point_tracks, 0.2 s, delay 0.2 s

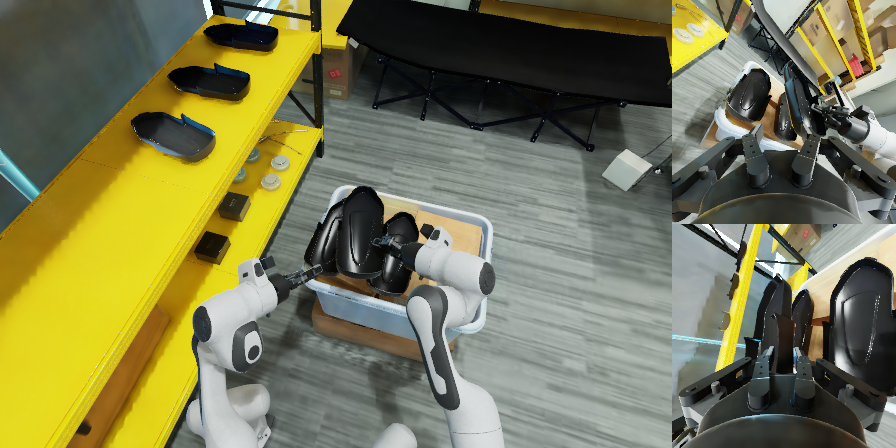R 131 63 1134, -61 -18 77, 61 51 61, 30. L -72 127 1061, 61 -24 76, 70 -28 -65, 59. Camera 1715, 0 -57 -82
0: (415.2, 256.5, 1.042)
1: (377.8, 241.9, 1.119)
2: (387.3, 250.4, 1.149)
10: (275.7, 288.4, 0.971)
11: (318.8, 269.1, 1.035)
12: (298.9, 275.0, 1.087)

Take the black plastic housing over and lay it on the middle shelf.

0: (415.0, 257.3, 1.043)
1: (380.6, 245.4, 1.130)
2: (384.5, 248.8, 1.142)
10: (288.7, 283.4, 0.972)
11: (326.6, 256.7, 1.038)
12: (308.5, 268.1, 1.090)
